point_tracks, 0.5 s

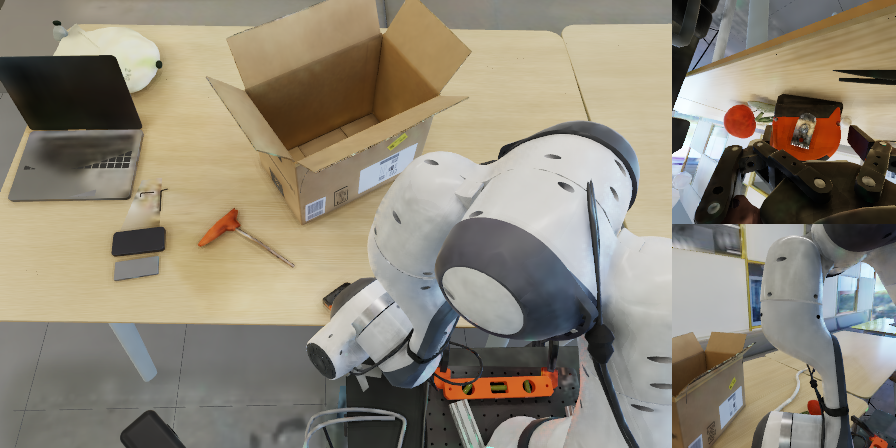R 195 118 988, 65 -29 71, -74 -45 49, 88. Camera 972, 1 -46 -89
0: (396.2, 302.6, 0.903)
1: (449.1, 292.7, 0.961)
2: (406.6, 266.8, 1.014)

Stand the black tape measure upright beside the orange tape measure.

0: (384.0, 306.8, 0.799)
1: (427.7, 284.3, 0.888)
2: (373.5, 275.8, 0.924)
